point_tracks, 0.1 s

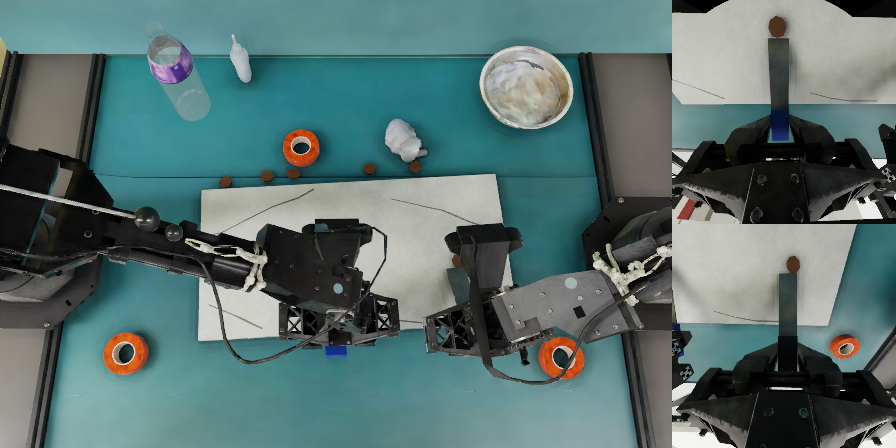R 191 154 709, 5 29 95, 99 -11 -2, 25. L -1 154 723, -3 39 92, 100 -2 4, 27. Camera 792, -1 -29 -96
0: (495.0, 325.9, 0.594)
1: (457.5, 336.6, 0.709)
2: (490.1, 333.1, 0.708)
10: (338.1, 313.6, 0.612)
11: (351.7, 332.2, 0.724)
12: (318.4, 333.4, 0.722)

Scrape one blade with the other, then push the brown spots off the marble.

0: (492.3, 290.5, 0.612)
1: (466.4, 305.0, 0.727)
2: (480.6, 303.5, 0.726)
10: (335.2, 280.1, 0.618)
11: (341.1, 304.7, 0.729)
12: (327.1, 305.2, 0.728)
